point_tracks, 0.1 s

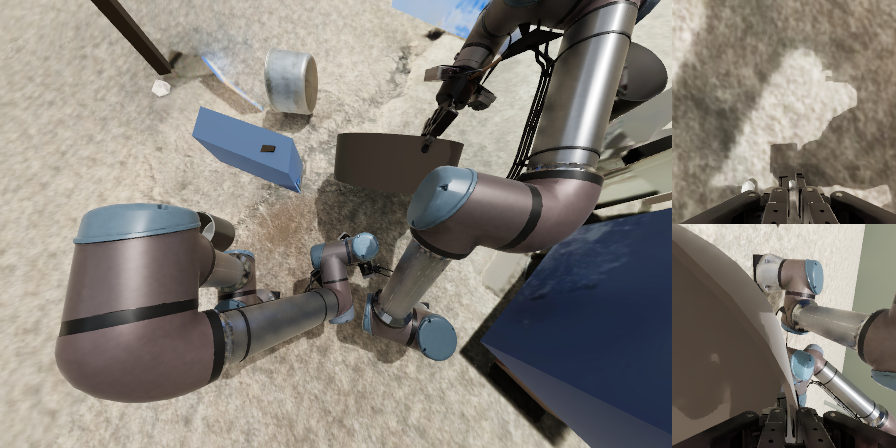R 229 -202 502, -44 86 27, -5 28 -96, 6. L 94 141 819, 4 26 97, -96 28 -3, 8. Camera 837, -4 -26 -97
0: (450.5, 100.4, 0.469)
1: (421.1, 147.9, 0.514)
2: (424.9, 146.9, 0.489)
10: (360.0, 253.9, 0.703)
11: (354.6, 257.8, 0.819)
12: (360.9, 255.9, 0.820)

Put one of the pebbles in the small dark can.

0: (449.7, 101.2, 0.473)
1: (420.9, 148.1, 0.515)
2: (423.8, 147.3, 0.496)
10: (357.0, 253.2, 0.653)
11: (352.6, 257.2, 0.769)
12: (357.4, 255.7, 0.770)
